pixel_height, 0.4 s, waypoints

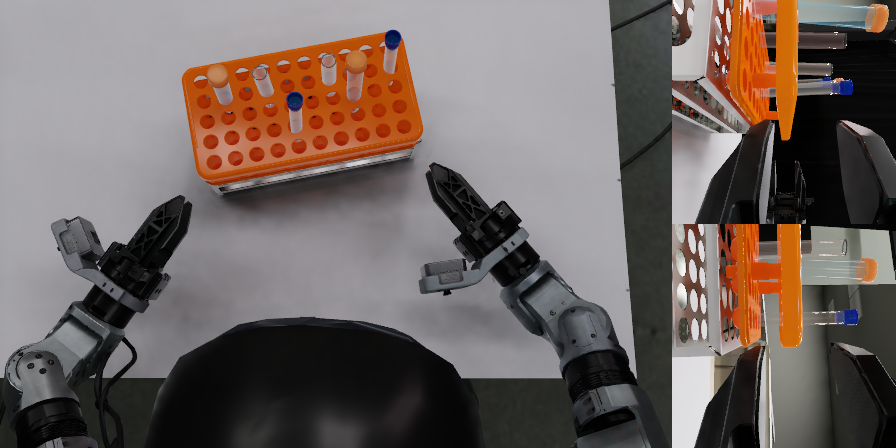R 105 680 167, -63 0 77, 2 -100 1, 28. L -158 671 131, 56 -3 82, -1 -100 -3, 28. Camera 798, 0 99 17, 100 0 0

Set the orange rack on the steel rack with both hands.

R458176125502505498501 L169222128497498502501
